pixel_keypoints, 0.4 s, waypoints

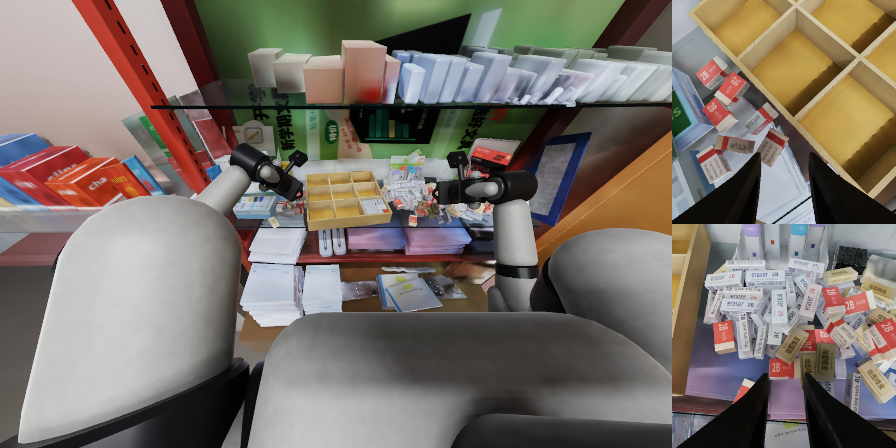R 334 -100 614, -5 -11 99, 100 -8 4, 23. L -133 -107 642, 26 13 96, 81 51 -29, 32. Base. Camera 512, 0 -69 -72

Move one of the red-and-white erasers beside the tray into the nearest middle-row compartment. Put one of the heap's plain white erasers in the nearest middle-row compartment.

R617457549583463536598459543 L439420569462460534456442553 B500500500
